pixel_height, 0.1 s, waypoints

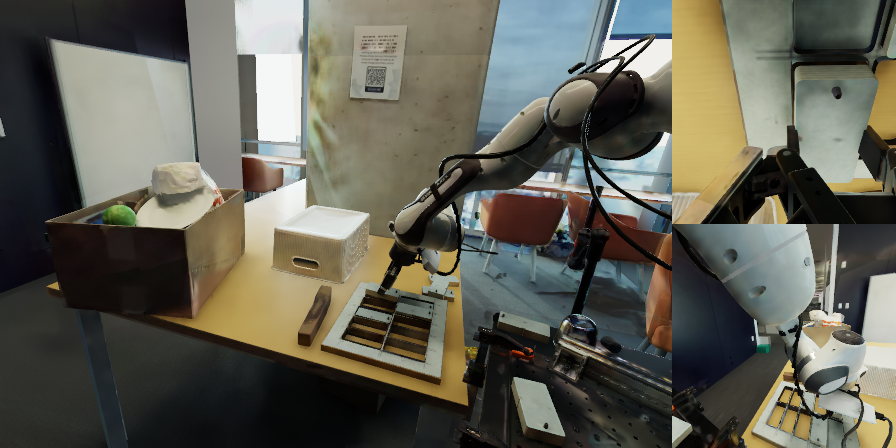R 172 508 901, -32 94 12, -35 0 -94, 49. Camera 559, 2 32 95, 100 -5 0

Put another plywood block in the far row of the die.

R384289048499500500460
